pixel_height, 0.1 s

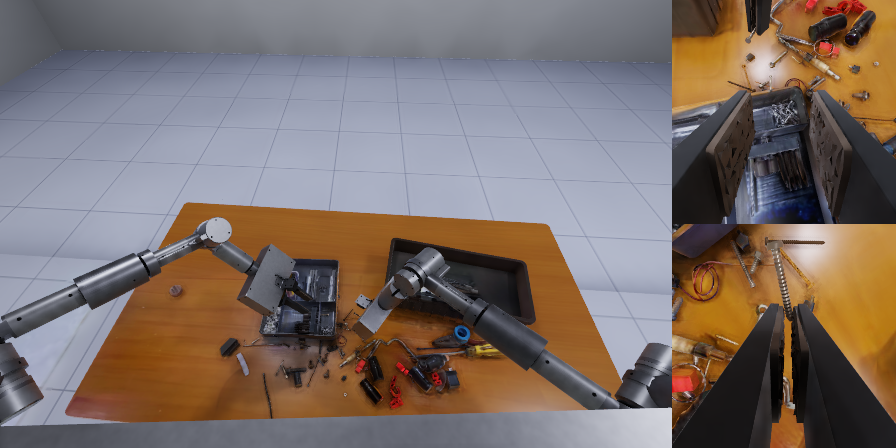R 77 827 384, -19 96 19, 62 -3 78, 3. L -88 750 394, 69 70 -17, -24 0 -97, 28. Base. Camera 896, -1 75 66, 100 1 0

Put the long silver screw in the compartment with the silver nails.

R365318080504494507497 L308302148500501500499 B500500500
